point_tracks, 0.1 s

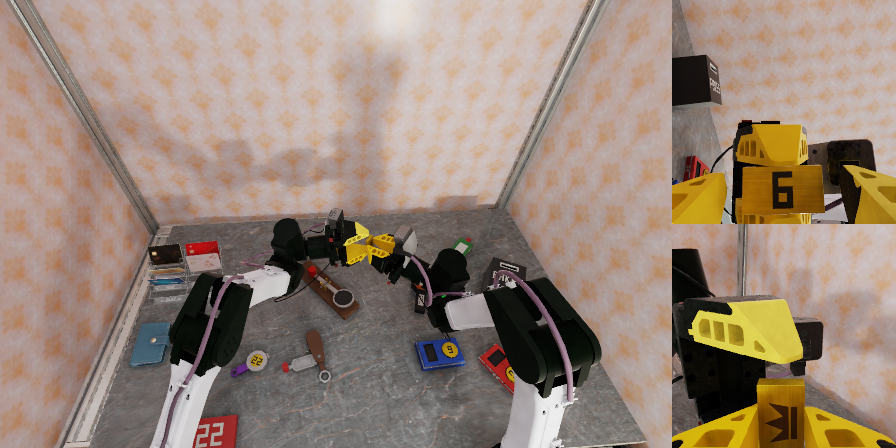R 89 50 780, -82 -48 32, 57 -66 48, 22. L 67 42 789, 99 -12 -5, -11 -64 -76, 57. Camera 800, -1 -69 -72
0: (419.6, 272.2, 0.742)
1: (369.1, 251.7, 0.770)
2: (378.3, 239.4, 0.790)
10: (314.3, 247.6, 0.795)
11: (363.3, 231.7, 0.760)
12: (364.9, 251.1, 0.818)

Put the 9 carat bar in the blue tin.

0: (419.6, 272.2, 0.742)
1: (369.7, 250.8, 0.771)
2: (377.6, 240.2, 0.789)
10: (314.0, 248.3, 0.793)
11: (363.1, 232.2, 0.758)
12: (364.7, 251.7, 0.816)
